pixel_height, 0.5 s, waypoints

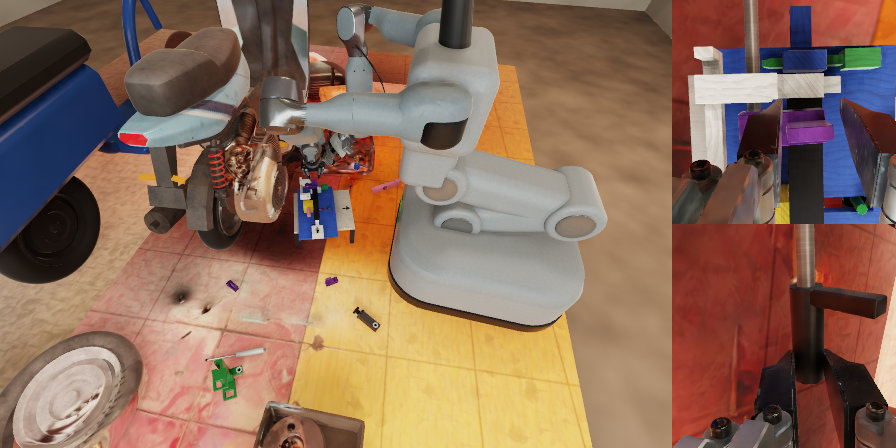R -126 953 1145, -76 65 -3, -64 -76 -5, 15. L -89 925 1029, -1 94 35, 100 -2 8, 29. Camera 1126, 0 76 65, 100 0 0

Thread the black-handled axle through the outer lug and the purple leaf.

R307165173501500500485 L314179201499500500499
